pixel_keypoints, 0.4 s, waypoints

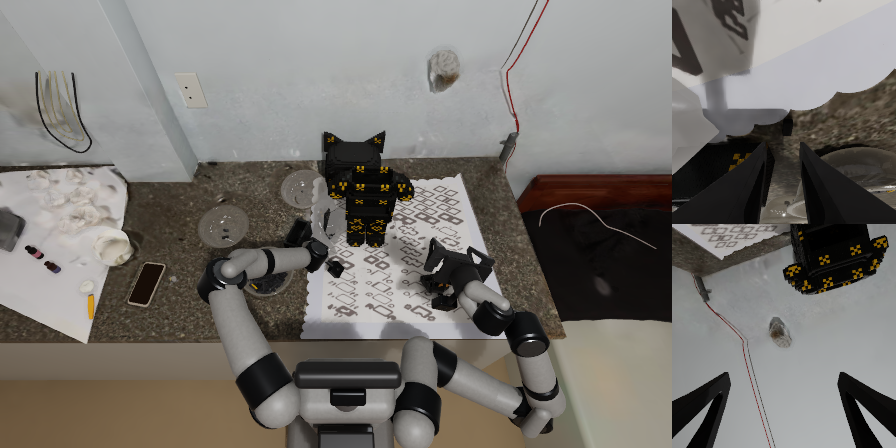R 258 52 817, -1 -59 81, -96 -22 -18, 89. L -98 129 1225, -29 38 88, -47 75 -47, 28. Camera 1140, 0 -54 -84

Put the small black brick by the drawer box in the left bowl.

R631593500637542501592527499 L482553514466568514472555510
